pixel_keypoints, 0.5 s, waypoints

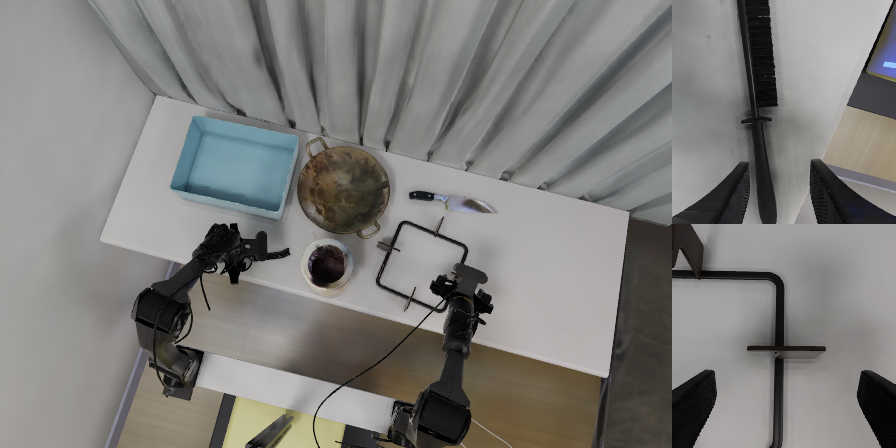R 329 162 1390, 22 -27 94, 92 38 -11, 91. L -266 97 1464, -1 28 96, 6 96 -28, 37. Camera 1484, 0 -27 -96

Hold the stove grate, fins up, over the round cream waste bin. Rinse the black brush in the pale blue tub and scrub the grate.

R625620500606581499644603500 L396531493405563494405528494
